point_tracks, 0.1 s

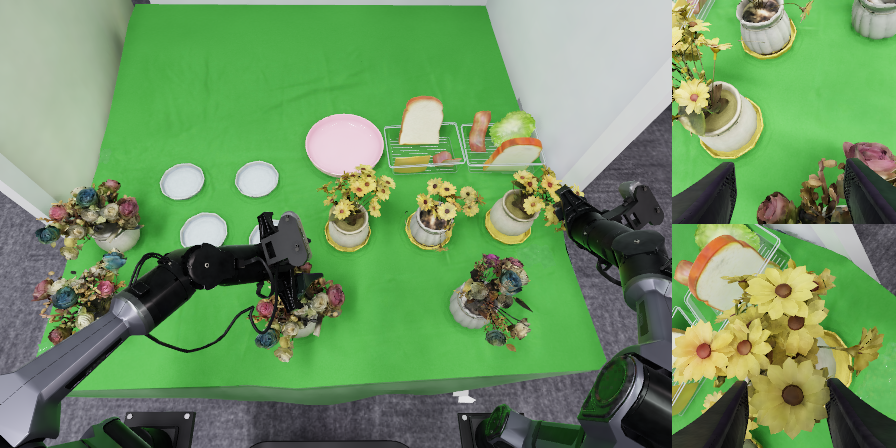R 442 -19 761, 8 -31 95, 61 76 20, 40. L -44 57 685, 64 0 77, 33 90 -27, 56. Camera 855, 1 -47 -88
0: (601.8, 235.3, 0.648)
1: (559.1, 201.9, 0.755)
2: (574.8, 226.1, 0.767)
10: (255.4, 262.9, 0.593)
11: (317.8, 278.2, 0.675)
12: (303.7, 237.2, 0.695)

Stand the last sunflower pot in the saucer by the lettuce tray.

0: (597.7, 237.7, 0.657)
1: (562.1, 212.4, 0.768)
2: (567.5, 220.2, 0.772)
10: (238.2, 274.3, 0.589)
11: (303.1, 293.4, 0.667)
12: (289.4, 252.4, 0.695)
